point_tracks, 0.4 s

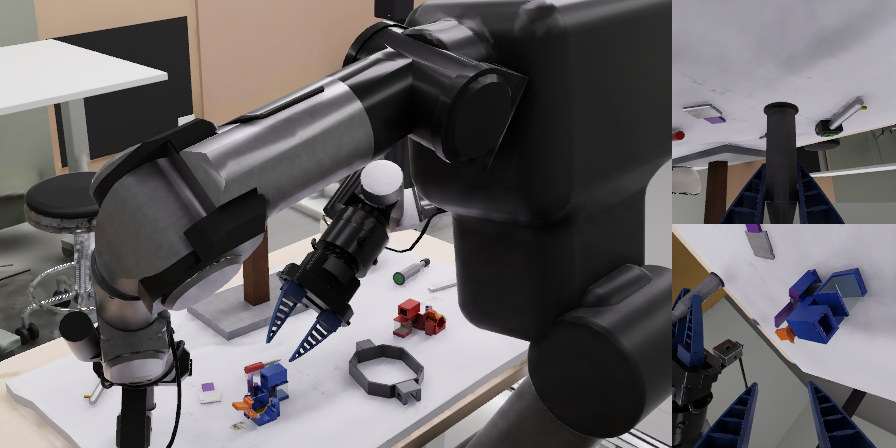R -73 170 1289, -54 75 -39, 75 64 18, 38. L -260 206 1259, -11 37 92, -99 -1 -11, 20. Camera 768, 0 -92 -40
0: (330.1, 279.3, 1.336)
1: (268.4, 332.3, 1.283)
2: (299.9, 357.6, 1.294)
10: (139.1, 352.4, 1.149)
11: (132.0, 373.7, 1.257)
12: (161.5, 373.6, 1.261)

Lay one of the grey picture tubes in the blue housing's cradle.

0: (330.1, 279.3, 1.336)
1: (268.3, 332.2, 1.283)
2: (299.9, 357.6, 1.294)
10: (156.8, 352.0, 1.139)
11: (153.0, 373.1, 1.247)
12: (167.0, 377.5, 1.248)
